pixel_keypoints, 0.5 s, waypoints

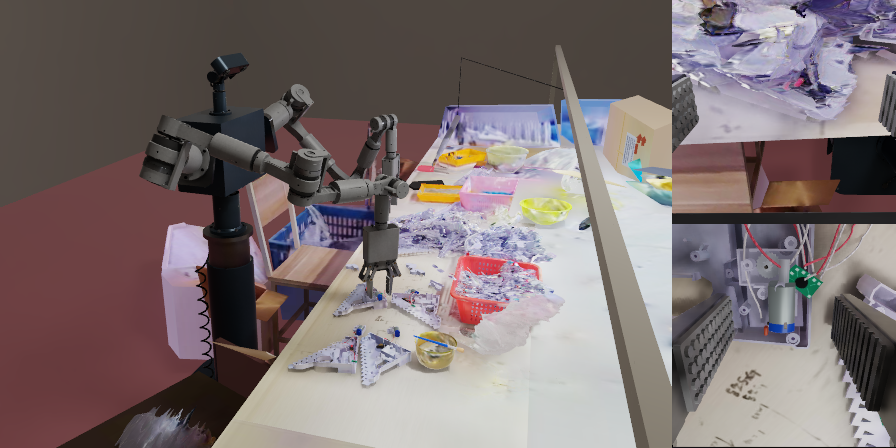R 125 194 1807, 0 94 34, 94 -12 33, 49. L 199 -55 2297, 2 94 35, -34 34 -88, 81. Camera 848, 0 -94 -34

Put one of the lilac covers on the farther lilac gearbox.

R533521480515584477548577484 L554430500550484500558471500
